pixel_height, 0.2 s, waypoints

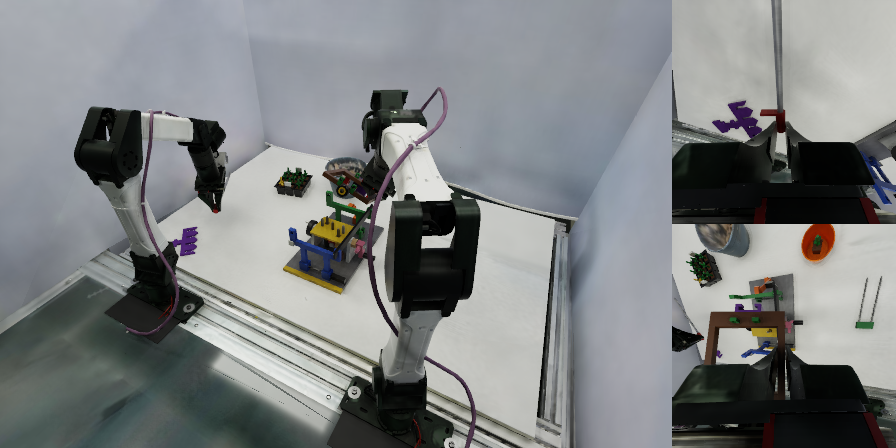R 86 446 649, 7 80 60, 81 31 -50, 11. L -364 612 839, -1 98 22, 100 0 7, 14. Camera 692, -1 63 77, 100 1 0

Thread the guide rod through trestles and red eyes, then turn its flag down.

R376195246500500500489 L221200117504499500486
